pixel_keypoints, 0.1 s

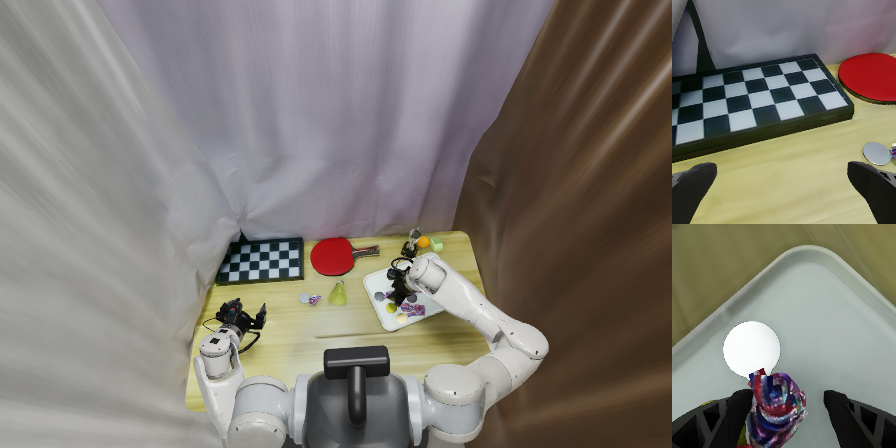R 205 246 1369, -34 38 86, 39 -78 49, 47. L -276 260 1226, 19 -36 91, 98 18 -13, 82. Camera 1319, -1 -54 -84

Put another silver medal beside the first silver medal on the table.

R571592510553614511557594507
